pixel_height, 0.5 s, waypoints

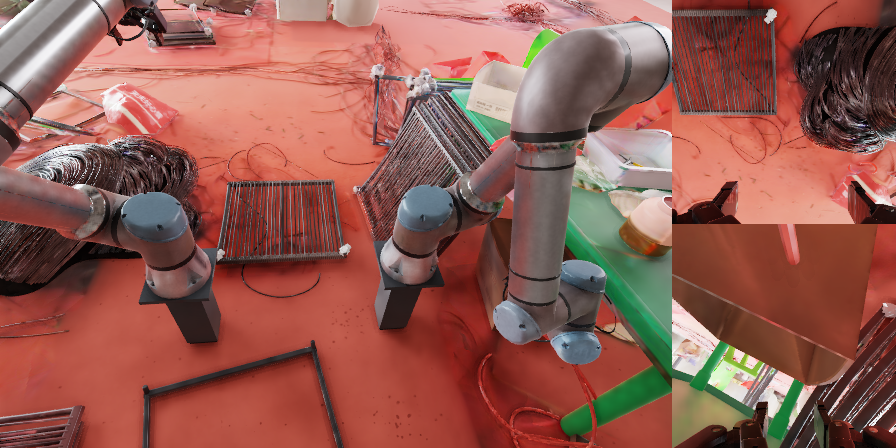R 556 713 587, 18 30 94, -90 44 3, 40. L -452 323 904, -4 87 50, -100 0 -9, 87. Camera 1057, 4 71 70, 100 -6 0

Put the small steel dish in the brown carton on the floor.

R517282416505488503500 L142043734500500500501
